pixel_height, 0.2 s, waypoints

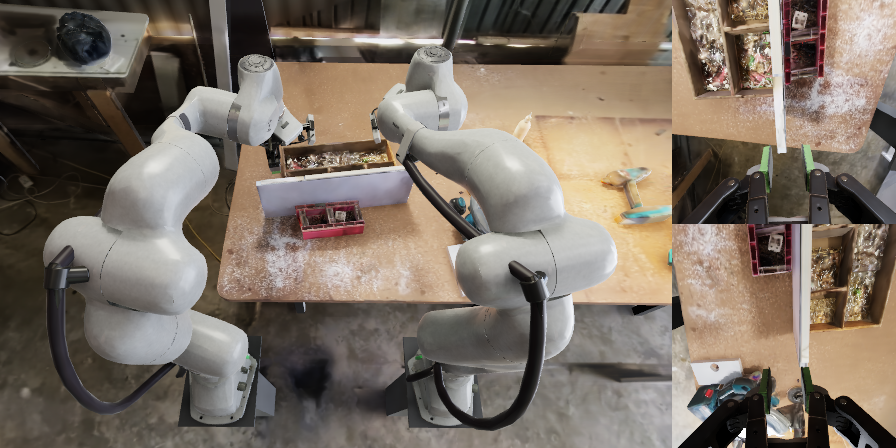R 210 919 691, 0 100 1, -14 -1 99, 35. L -149 927 666, 0 100 0, 14 0 -99, 34. Camera 1229, 1 89 46, 100 -2 0

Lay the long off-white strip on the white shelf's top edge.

done
